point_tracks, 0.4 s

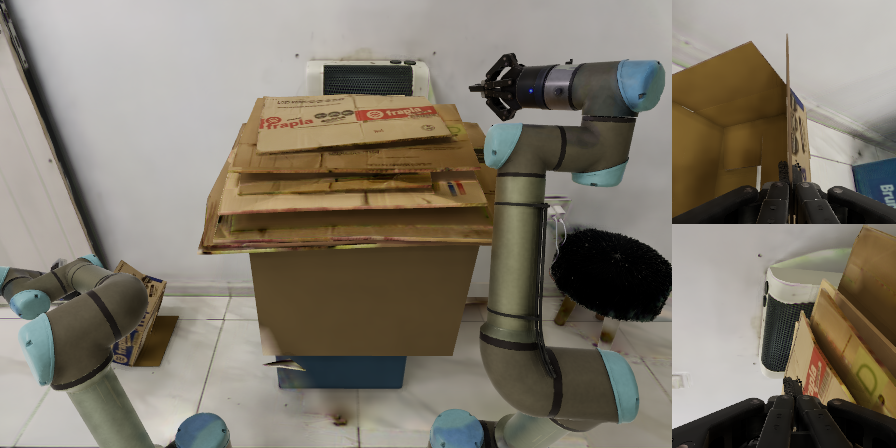R 294 -282 891, -55 -24 80, 14 92 37, 1. L -722 219 1362, 52 23 82, 79 -51 -36, 4. Camera 1213, 1 -83 -56
0: (529.8, 87.6, 0.795)
1: (477.2, 83.2, 0.887)
2: (477.3, 93.5, 0.895)
10: (70.7, 288.9, 1.264)
11: (111.7, 291.2, 1.358)
12: (107.3, 294.5, 1.367)

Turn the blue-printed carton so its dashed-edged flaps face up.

0: (529.8, 87.5, 0.795)
1: (477.2, 83.4, 0.887)
2: (477.3, 93.3, 0.894)
10: (79.2, 288.5, 1.262)
11: (118.4, 292.1, 1.359)
12: (114.3, 294.8, 1.366)
